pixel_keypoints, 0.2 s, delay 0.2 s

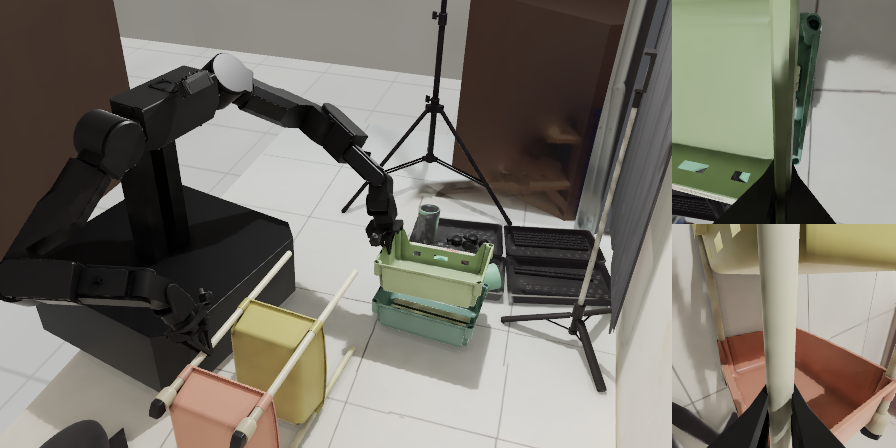R -301 296 1528, 50 80 33, 77 -24 -59, 14. L 159 80 1983, 18 87 46, -92 -2 39, 2. Base. Camera 1403, 0 -83 -56

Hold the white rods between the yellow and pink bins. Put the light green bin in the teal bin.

R341633499367694497373692502 L545492503551543502555542504 B500500500
